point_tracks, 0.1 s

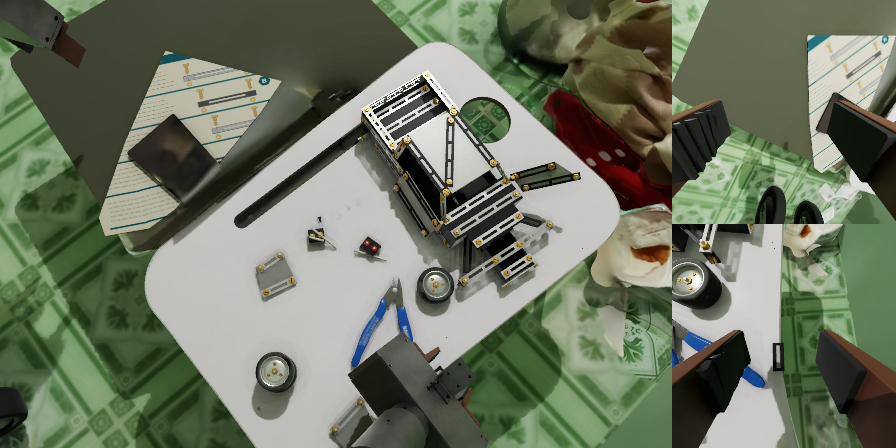R 131 185 649, 43 -6 90, 61 76 -24, 50. L -372 -231 701, 22 18 96, 91 31 -27, 72. Camera 719, -1 -29 -96
0: (415.0, 415.0, 0.541)
1: (425.8, 353.5, 0.658)
2: (464.1, 401.9, 0.641)
10: (-31.5, -8.1, 0.586)
11: (77.2, 54.2, 0.688)
12: (22.6, 38.9, 0.713)

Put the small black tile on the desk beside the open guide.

0: (416.1, 413.1, 0.546)
1: (426.2, 352.2, 0.663)
2: (464.2, 399.3, 0.647)
10: (-31.8, -10.0, 0.585)
11: (77.2, 52.4, 0.688)
12: (22.6, 37.2, 0.713)
